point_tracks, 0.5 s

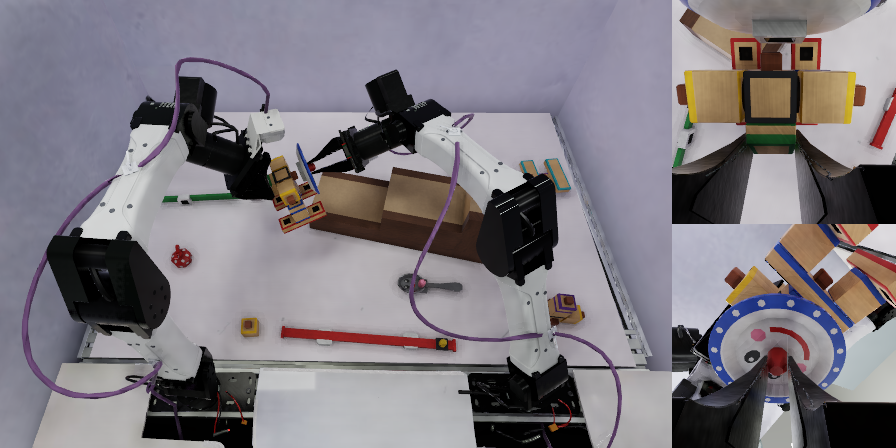R -42 -110 762, -89 34 30, 39 91 15, 15. L -130 -71 771, 74 20 64, 31 74 -59, 31. Camera 836, -2 -51 -86
0: (371.8, 141.4, 0.725)
1: (310.2, 157.9, 0.759)
2: (317.5, 174.9, 0.764)
10: (209.9, 169.1, 0.693)
11: (271.4, 196.5, 0.755)
12: (265.7, 178.3, 0.786)

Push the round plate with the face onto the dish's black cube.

0: (369.9, 141.9, 0.731)
1: (310.4, 162.1, 0.765)
2: (314.6, 171.8, 0.768)
10: (209.9, 169.0, 0.693)
11: (269.6, 190.8, 0.765)
12: (267.4, 183.7, 0.776)
